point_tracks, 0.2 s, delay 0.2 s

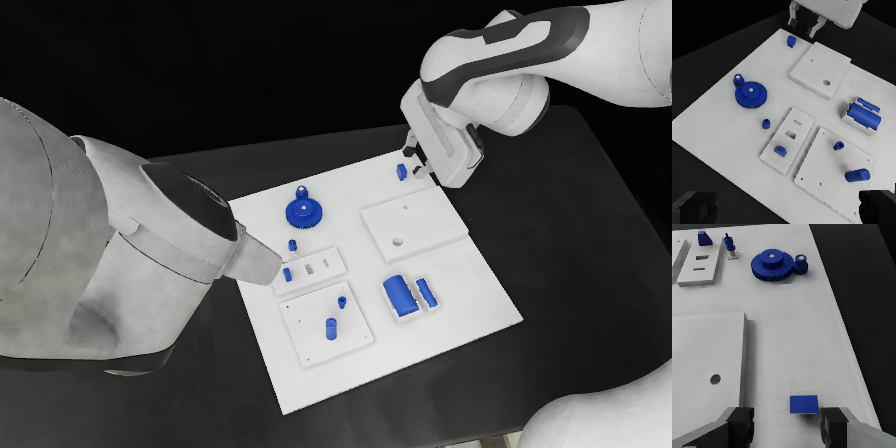R 135 -108 984, -48 63 62, -29 -78 56, 38. L -129 27 744, 39 26 88, 79 40 -46, 78. Camera 796, 0 -58 -81
0: (457.0, 108.4, 0.910)
1: (420.8, 173.1, 0.968)
2: (408.5, 148.9, 1.001)
10: (177.7, 220.9, 0.638)
11: (263.9, 261.4, 0.722)
12: (210.4, 229.8, 0.767)

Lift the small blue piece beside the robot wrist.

0: (458.4, 102.8, 0.920)
1: (418.1, 166.2, 0.971)
2: (405.4, 142.3, 1.003)
10: (179.6, 220.5, 0.645)
11: (264.5, 261.1, 0.728)
12: (211.5, 229.2, 0.773)
